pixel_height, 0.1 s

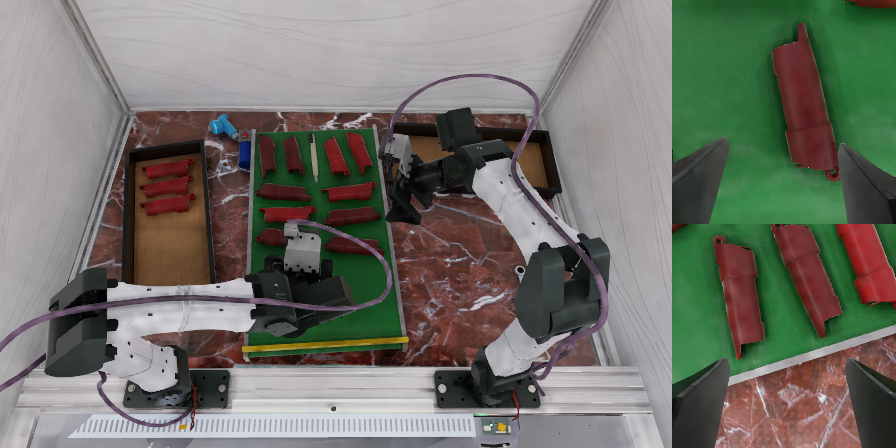R 127 777 517, -74 65 17, 23 1 97, 73. L -60 830 352, 2 65 76, 100 5 -7, 67. Camera 952, 1 86 51, 100 -1 0

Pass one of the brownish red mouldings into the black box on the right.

R393201176500500500501 L306287131522473496501
